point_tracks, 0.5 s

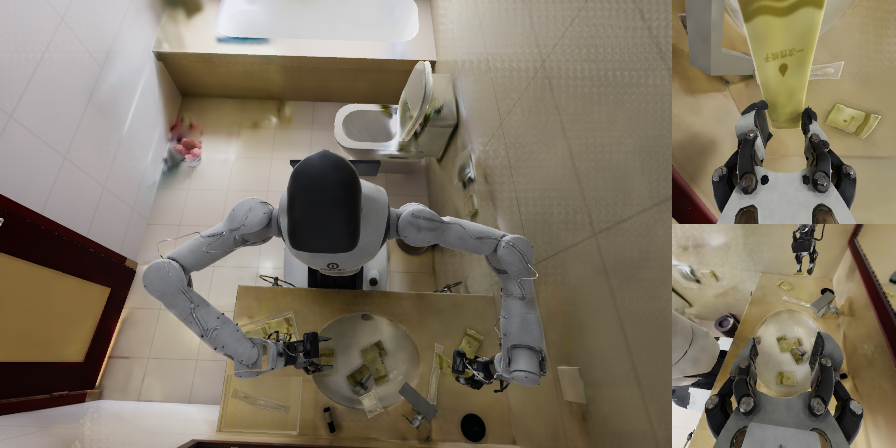R -17 393 996, 93 8 35, 8 90 -43, 76. L 433 512 1114, -42 47 77, 30 -74 61, 43. Camera 1372, 0 -39 -92
0: (291.9, 355.1, 0.955)
1: (329.4, 336.5, 1.017)
2: (331.6, 370.1, 0.976)
10: (490.6, 369.8, 1.021)
11: (463.4, 365.0, 1.133)
12: (462.3, 383.7, 1.095)

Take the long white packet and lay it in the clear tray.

0: (298.9, 356.1, 0.949)
1: (337.4, 337.4, 1.002)
2: (339.5, 371.3, 0.962)
10: (460.3, 364.7, 1.021)
11: (424.6, 359.4, 1.104)
12: (425.1, 375.8, 1.071)
